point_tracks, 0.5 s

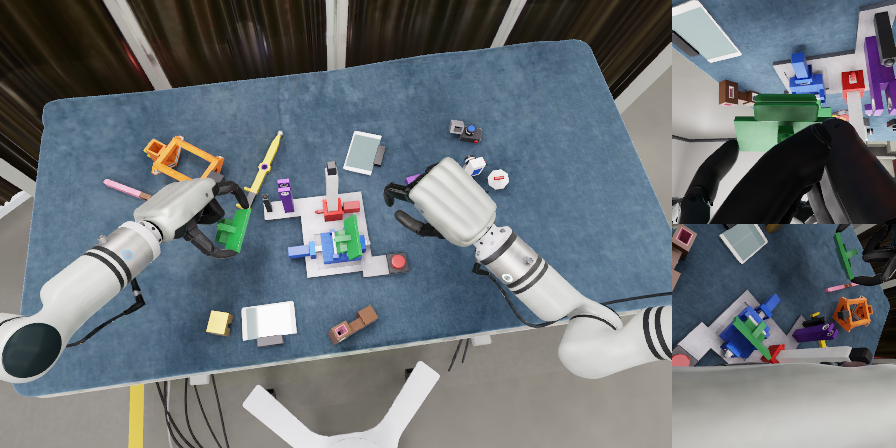R 84 -22 628, -73 21 65, -57 -72 -40, 13, tips -16 99 103, -34 112 132, -30 86 77, -42 86 60, -61 81 54. L -150 7 648, 77 36 53, 16 -91 39, 70, tips 14 82 127, 33 140 144, 31 83 84, 45 84 67, 61 81 58. Camera 760, 0 -36 -93
0: (470.1, 186.6, 0.550)
1: (399.0, 216.7, 0.634)
2: (387.5, 200.3, 0.621)
3: (-0.016, 0.099, 0.103)
4: (-0.034, 0.112, 0.132)
5: (-0.030, 0.086, 0.077)
6: (-0.042, 0.086, 0.060)
7: (-0.061, 0.081, 0.054)
10: (157.9, 197.1, 0.585)
11: (243.8, 202.2, 0.665)
12: (228.6, 256.6, 0.631)
13: (0.014, 0.082, 0.127)
14: (0.033, 0.140, 0.144)
15: (0.031, 0.083, 0.084)
16: (0.045, 0.084, 0.067)
17: (0.061, 0.081, 0.058)

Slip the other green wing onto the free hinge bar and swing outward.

0: (424.6, 186.1, 0.553)
1: (360.8, 221.9, 0.635)
2: (344.5, 205.2, 0.616)
3: (-0.015, 0.099, 0.103)
10: (164.0, 206.3, 0.584)
11: (250.6, 219.2, 0.642)
12: (244.0, 246.5, 0.626)
13: (0.015, 0.082, 0.127)
